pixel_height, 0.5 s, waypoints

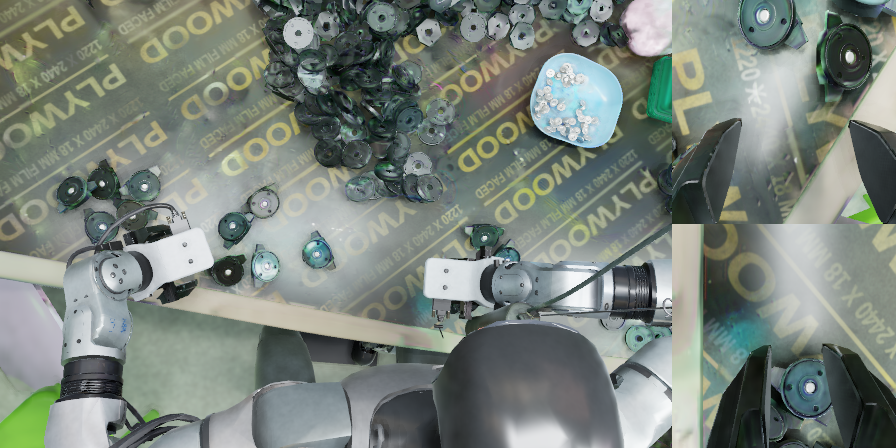R 284 818 -9, -33 94 3, 11 1 99, 27. L -70 829 20, 45 88 16, 33 1 -94, 63. Camera 874, 16 98 8, 99 -16 0

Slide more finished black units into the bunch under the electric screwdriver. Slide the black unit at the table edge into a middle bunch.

R441280055500500499501 L187259017499501500501
